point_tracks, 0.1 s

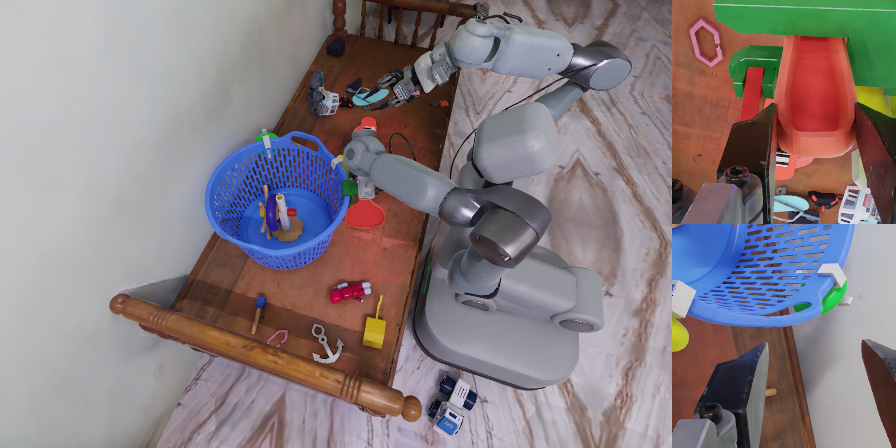R 97 -348 976, -77 26 59, -58 -67 -46, 38. L 92 -144 1089, 8 5 100, -100 5 8, 29. Camera 1180, 0 -51 -86
0: (406.7, 82.2, 0.905)
1: (375.1, 111.6, 0.989)
2: (364.3, 94.7, 0.963)
10: (364.7, 171.7, 0.970)
11: (357.0, 179.7, 1.091)
12: (372.3, 178.7, 1.087)

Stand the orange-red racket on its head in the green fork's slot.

0: (406.7, 82.1, 0.906)
1: (375.1, 111.6, 0.989)
2: (364.2, 94.6, 0.963)
10: (364.5, 172.3, 0.971)
11: (361.5, 180.0, 1.092)
12: (367.7, 179.6, 1.090)
